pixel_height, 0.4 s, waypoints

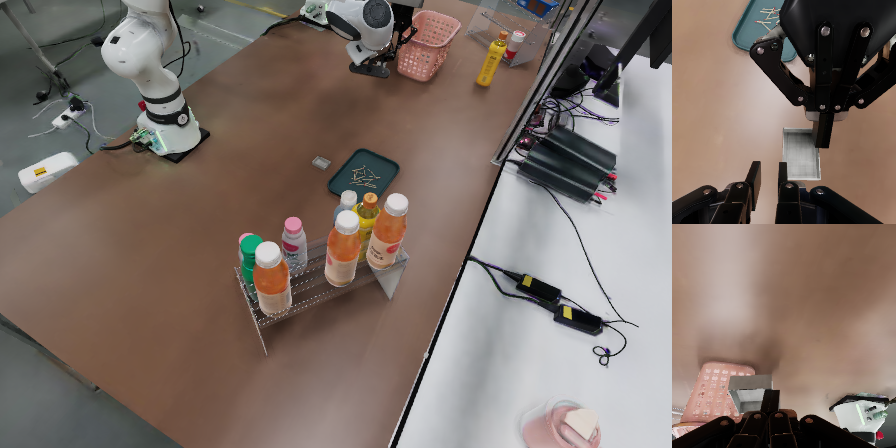R 175 661 1173, 15 71 68, -97 0 22, 1. L 232 648 1204, -12 91 -40, -98 -4 20, 18. Camera 884, 5 81 59, 100 -6 0

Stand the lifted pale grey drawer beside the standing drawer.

R365076207493483500501 L398037248515459515499
